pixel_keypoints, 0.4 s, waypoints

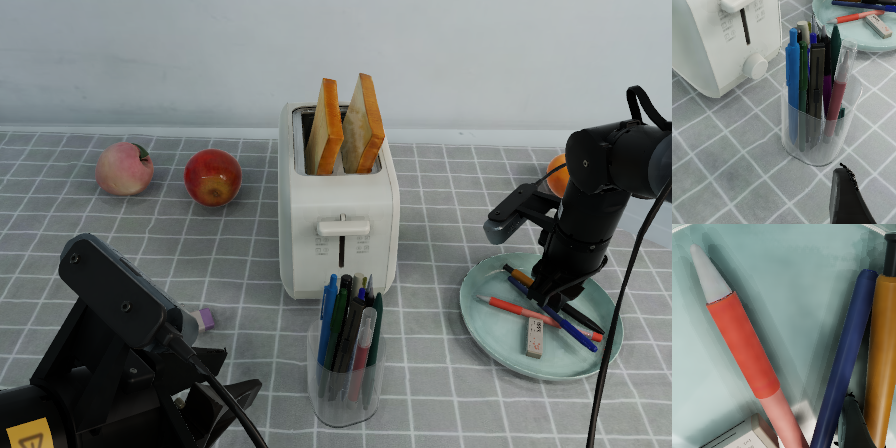R 267 84 674, 8 67 74, 71 -56 43, 25. L -75 105 378, 53 1 85, 75 47 -47, 28. Camera 525, 3 -74 -67

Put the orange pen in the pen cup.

R712485526681602521704567523 L222815500416768497366699503
